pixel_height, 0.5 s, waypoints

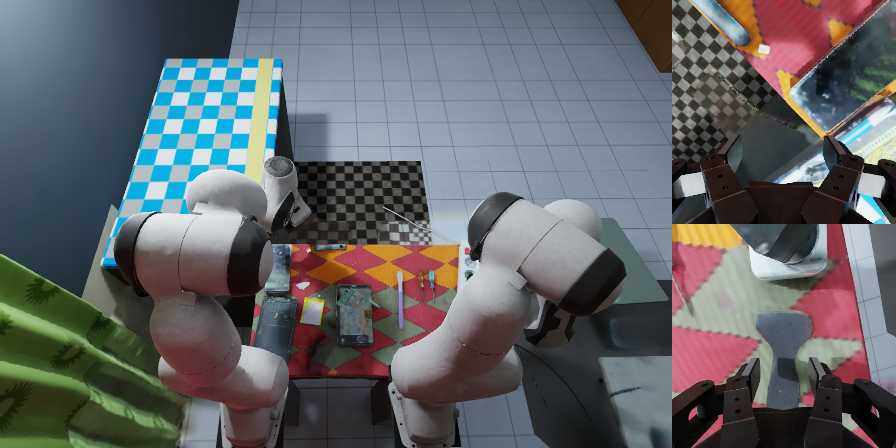R 393 1115 299, 0 100 0, 96 0 -27, 42. L -151 1053 582, -7 100 6, -69 -1 -73, 69. Camera 1156, 1 87 49, 100 -1 0

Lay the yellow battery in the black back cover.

R466321042500500500501 L307234064517521518499
